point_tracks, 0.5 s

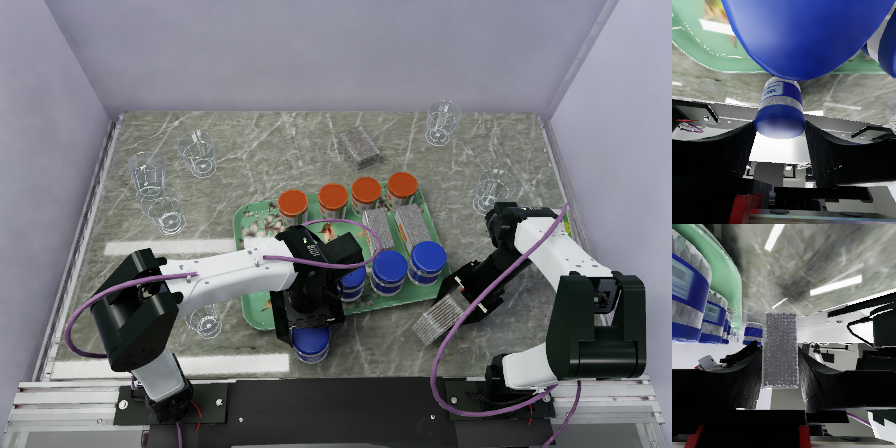R 207 172 916, -47 65 60, 60 73 -32, 45. L -48 207 905, -2 52 85, 98 -17 13, 71. Camera 962, 2 -51 -86
0: (487.1, 277.8, 0.844)
1: (433.8, 300.9, 0.926)
2: (456.9, 328.3, 0.905)
10: (308.7, 310.6, 0.803)
11: (334.2, 329.6, 0.911)
12: (286.5, 339.1, 0.899)

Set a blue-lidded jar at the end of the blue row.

0: (482.7, 279.4, 0.862)
1: (441.1, 312.5, 0.938)
2: (447.7, 320.8, 0.930)
10: (308.7, 310.6, 0.803)
11: (323.7, 331.6, 0.908)
12: (297.3, 336.9, 0.902)
